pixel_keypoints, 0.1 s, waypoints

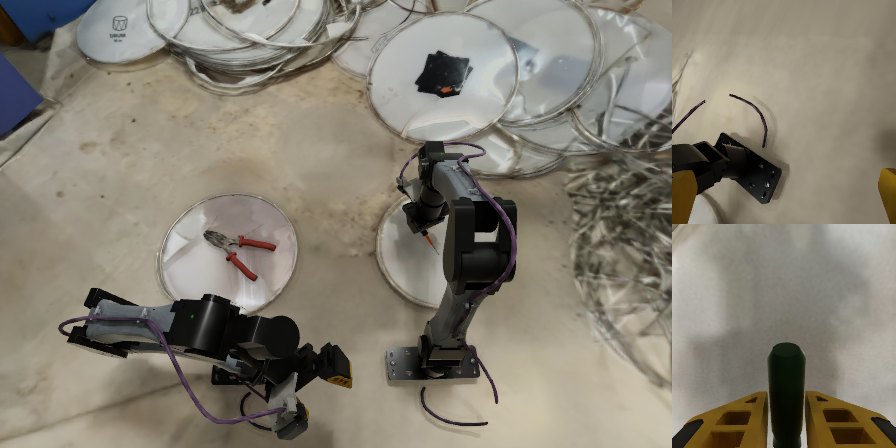R 211 6 1023, -1 49 87, 90 -37 22, 15. L -19 288 683, 69 66 31, -73 63 28, 93. Camera 966, 1 -46 -89

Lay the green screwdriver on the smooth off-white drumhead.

R609473497593512500600507497 L436698501464784502514731500
